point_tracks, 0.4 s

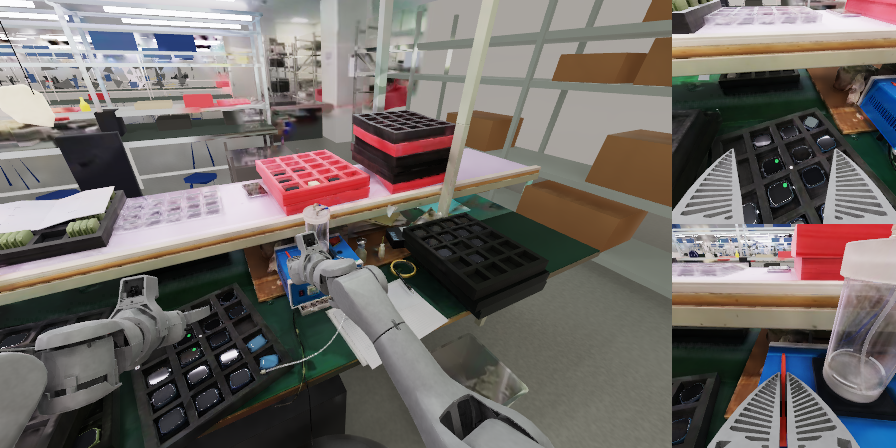R -131 112 836, -43 0 90, 88 -24 42, 5. L -369 216 631, -23 18 96, 96 -15 25, 119. Base. Camera 671, 0 -86 -51
0: (306.2, 265.8, 0.727)
1: (289.5, 261.5, 0.831)
2: (297.2, 259.2, 0.841)
10: (156.7, 326.0, 0.516)
11: (209.7, 310.0, 0.649)
12: (143.8, 324.2, 0.614)
base: (0.000, 0.000, 0.000)

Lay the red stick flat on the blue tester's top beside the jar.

0: (306.2, 265.7, 0.729)
1: (290.1, 261.1, 0.833)
2: (296.5, 259.1, 0.842)
10: (156.6, 326.0, 0.516)
11: (209.6, 310.0, 0.649)
12: (143.8, 324.1, 0.614)
